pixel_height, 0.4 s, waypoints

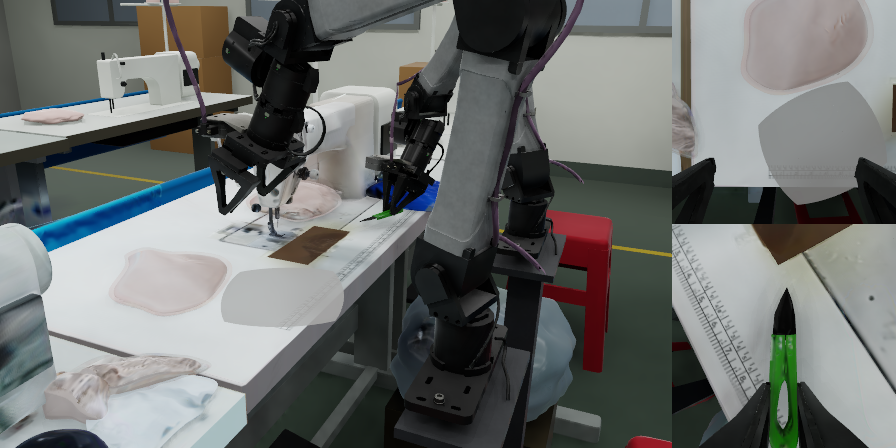R 114 379 1185, -44 83 -34, -58 3 82, 17. L -122 234 787, -39 91 17, 42 0 91, 89. Camera 407, 0 33 94, 100 0 0

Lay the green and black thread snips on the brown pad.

R390202039499501503485 L246196173500500500501
